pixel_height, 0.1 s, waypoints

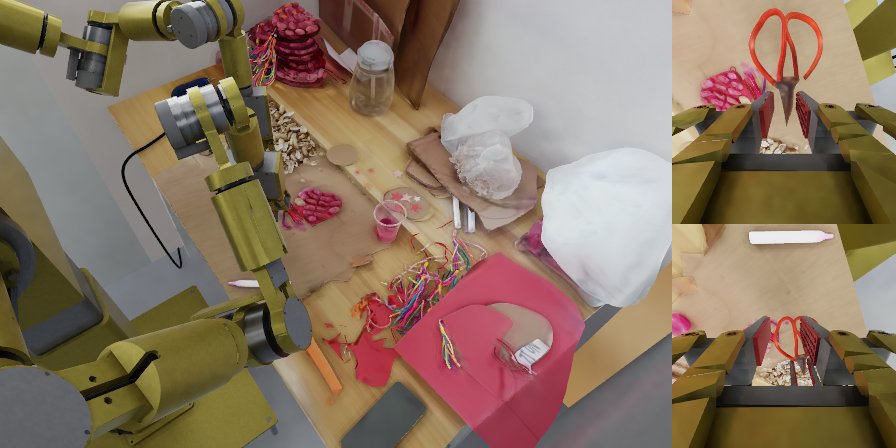R -140 743 573, -2 97 23, -100 -3 5, 34. L -169 768 682, 4 98 -21, -99 1 -15, 26. Camera 857, 0 81 59, 100 0 0

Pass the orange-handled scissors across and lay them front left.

R261221110496531504503 L245169088498520501494
